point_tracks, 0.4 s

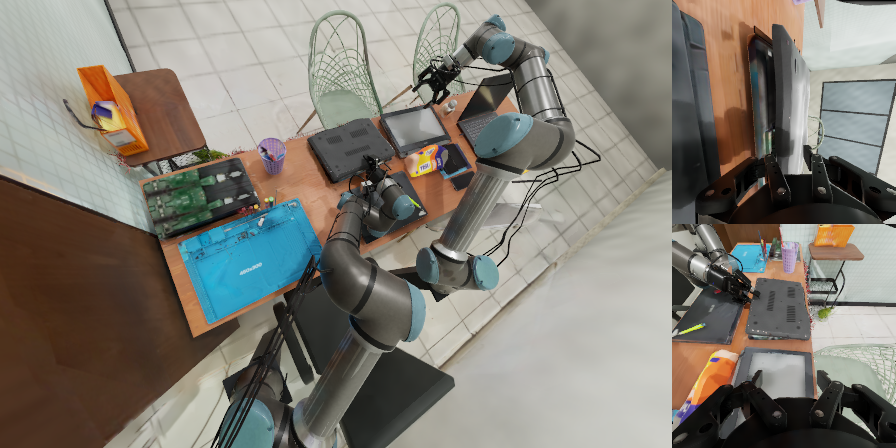R 359 -540 933, -62 45 65, -48 -87 14, 87. L 128 -268 918, -33 -71 62, -3 -65 -76, 46. Camera 822, 22 -27 -94
0: (444.3, 75.6, 0.855)
1: (424.9, 109.9, 0.925)
2: (411.8, 90.8, 0.941)
10: (378.5, 178.0, 0.844)
11: (366.5, 154.9, 0.893)
12: (365.2, 168.2, 0.943)

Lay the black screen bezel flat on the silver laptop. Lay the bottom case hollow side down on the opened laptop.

0: (444.3, 75.5, 0.855)
1: (425.0, 110.0, 0.925)
2: (411.8, 90.7, 0.941)
10: (378.5, 178.0, 0.844)
11: (366.9, 150.6, 0.878)
12: (364.9, 172.0, 0.959)
